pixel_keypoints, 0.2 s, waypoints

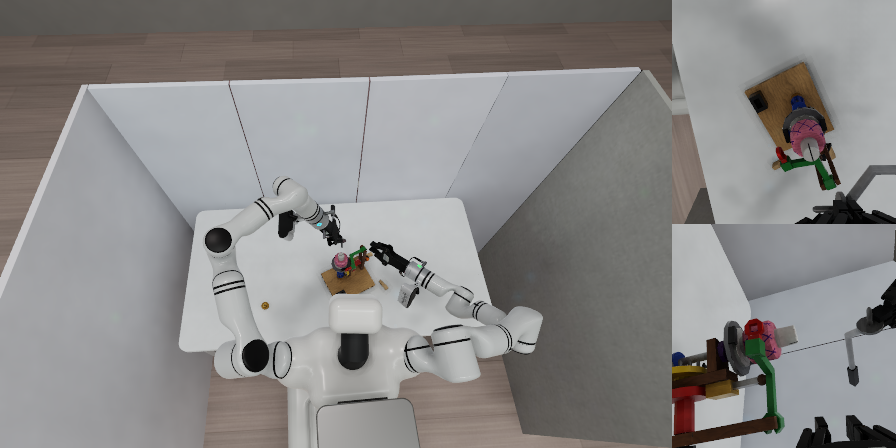R 131 80 1222, -77 -47 43, 2 -69 -73, 21. L 10 49 1148, 41 42 81, -2 -88 47, 4. Camera 1356, 1 -48 -88

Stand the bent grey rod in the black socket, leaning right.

R553560494524532484525525488 L487500500503520498503525502
